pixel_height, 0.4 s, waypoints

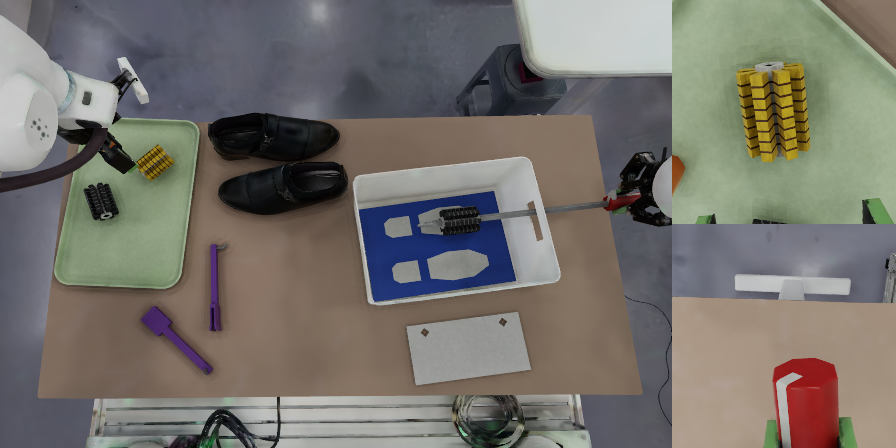R 546 746 223, -4 100 0, 12 0 -99, 29. L -405 717 308, 0 100 -1, 68 -1 -74, 70. Camera 847, 0 97 23, 100 0 0

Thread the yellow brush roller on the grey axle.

R620202102500500500471 L132154105500499500500
